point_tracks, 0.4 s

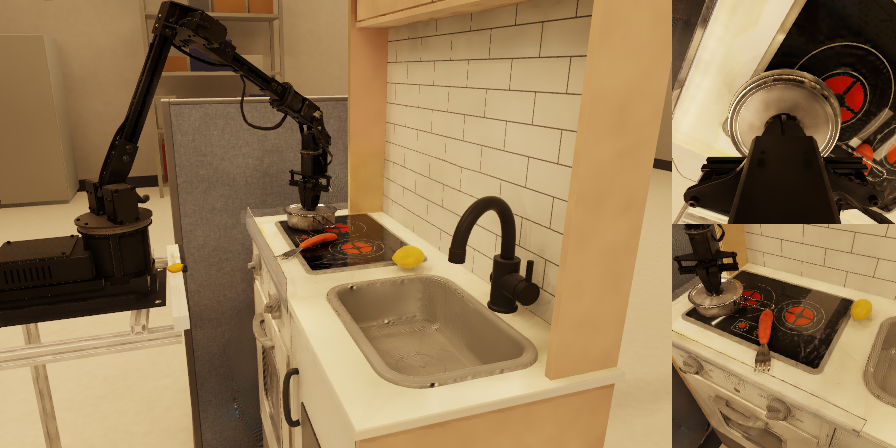R -49 -41 955, -1 96 27, 78 18 -60, 3. Camera 287, 0 -96 -29
0: (309.7, 137.9, 0.923)
1: (305.1, 201.4, 0.962)
2: (314.4, 203.3, 0.948)

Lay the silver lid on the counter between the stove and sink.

0: (309.7, 125.5, 0.910)
1: (306.3, 190.3, 0.950)
2: (314.3, 191.9, 0.938)
